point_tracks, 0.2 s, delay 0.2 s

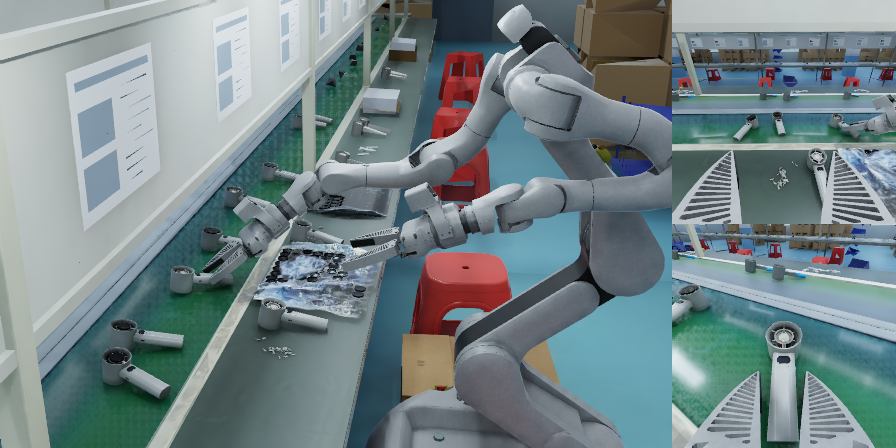R -321 128 2066, -76 65 -8, -37 -32 87, 55. L 32 62 1653, -93 29 25, 15 -33 93, 119. Camera 865, 0 -94 -34
0: (247.1, 243.2, 2.076)
1: (215.0, 279.1, 2.034)
2: (208.0, 268.1, 2.099)
10: (406.6, 238.0, 1.623)
11: (355.7, 242.4, 1.718)
12: (346.8, 267.3, 1.588)

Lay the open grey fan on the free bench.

0: (245.9, 247.6, 2.080)
1: (213.5, 283.4, 2.038)
2: (206.8, 272.2, 2.103)
10: (406.6, 238.0, 1.623)
11: (355.6, 242.4, 1.717)
12: (346.9, 267.2, 1.589)
